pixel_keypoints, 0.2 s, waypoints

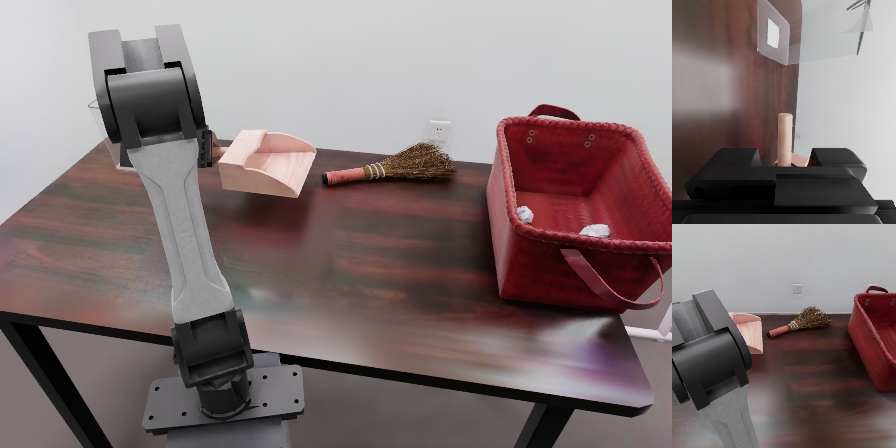R -242 -147 932, -3 -7 100, 6 -100 -7, 17. Camera 550, 0 -79 -62

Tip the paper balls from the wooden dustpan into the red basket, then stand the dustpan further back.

R358401526376411522375396522
